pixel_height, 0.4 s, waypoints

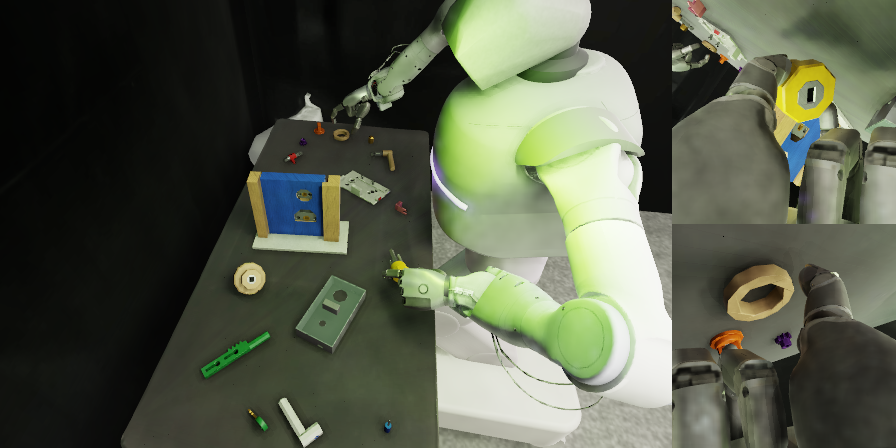R 38 788 1278, -26 94 -22, 71 3 -70, 79, tips -62 -44 201, -61 -137 201, -29 -73 101, -9 -76 96, 11 -84 87. L 160 765 569, -18 76 63, -97 -2 -25, 42, tips -48 71 197, -48 124 197, -23 80 98, -2 81 92, 15 86 84. Camera 826, 0 72 70, 100 0 0

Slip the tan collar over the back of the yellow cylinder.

R345133014500501500502t500500500i500500500 L402276060500500500458m500500500
